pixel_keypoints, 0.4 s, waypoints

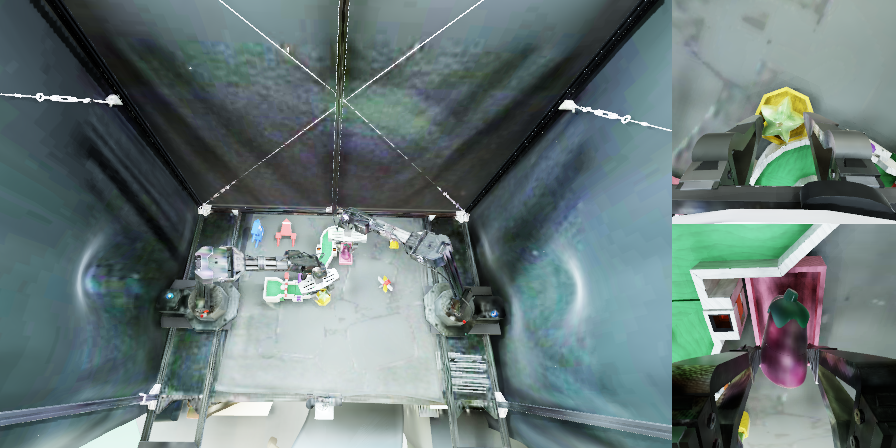R 40 116 1247, -4 66 75, 100 5 1, 32. L -54 271 1166, 8 63 77, -91 37 -20, 38. Camera 1226, 2 -45 -90

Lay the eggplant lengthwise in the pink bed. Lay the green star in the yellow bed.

R511515505507542505512542505 L482582497484606500489603494
